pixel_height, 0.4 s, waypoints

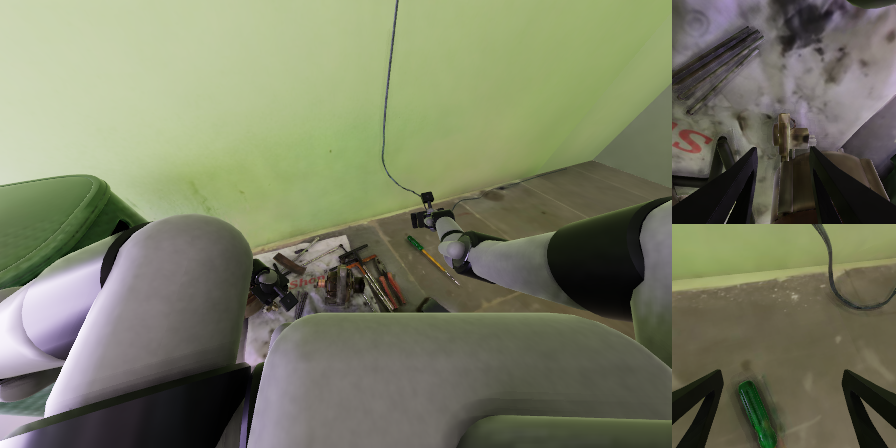R 401 596 627, 13 67 73, 98 -22 3, 89. L -215 653 273, -6 99 -12, -63 -13 -77, 38. Base. Camera 750, 0 71 70, 100 0 0

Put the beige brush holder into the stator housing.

R424218154500500500500 L276310033501499505501 B500500500
